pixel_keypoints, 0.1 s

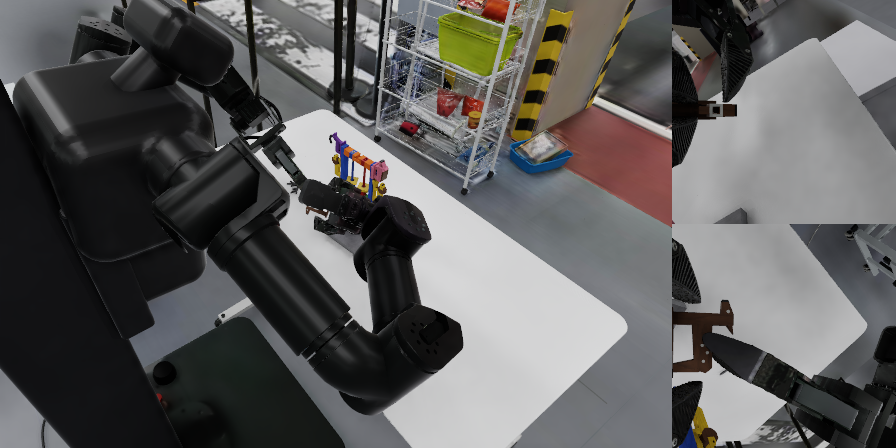R -31 -47 1110, -41 -14 90, 36 -93 2, 63. L -45 -56 1120, 62 78 -7, 5 5 100, 10. Camera 924, 1 -73 -69

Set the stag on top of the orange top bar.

R507478507478496506492442506 L449404500481465496480463504
